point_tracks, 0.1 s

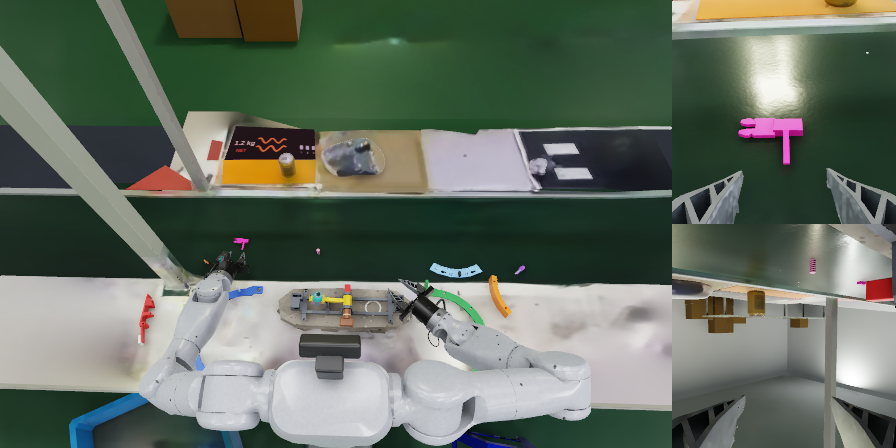R 188 195 1239, -68 -52 52, -73 59 -36, 45. L -363 115 1453, 9 -46 88, 100 7 -7, 45. Camera 1317, -2 -53 -85
0: (426.3, 310.6, 1.177)
1: (402.8, 279.6, 1.251)
2: (388.8, 292.9, 1.228)
10: (226.1, 273.9, 1.347)
11: (245.9, 255.9, 1.451)
12: (228.4, 254.6, 1.455)

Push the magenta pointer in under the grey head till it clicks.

0: (426.3, 310.6, 1.177)
1: (402.8, 279.5, 1.251)
2: (388.8, 292.9, 1.228)
10: (226.9, 273.2, 1.350)
11: (246.6, 255.3, 1.453)
12: (229.2, 254.0, 1.458)
